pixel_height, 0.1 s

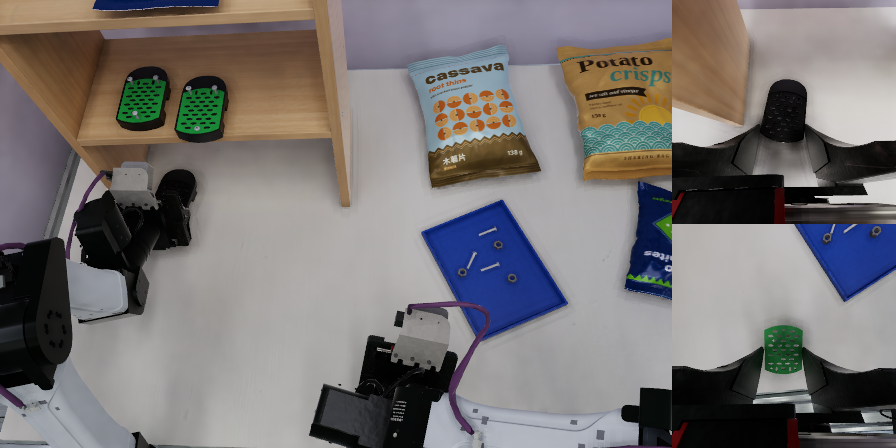R 27 796 173, 8 71 70, 97 10 -20, 60. L -362 832 469, 6 40 91, 100 -1 -6, 67. Camera 852, -7 88 46, 100 8 0

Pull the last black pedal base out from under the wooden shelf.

R401376056500500500459 L156232035501501500459
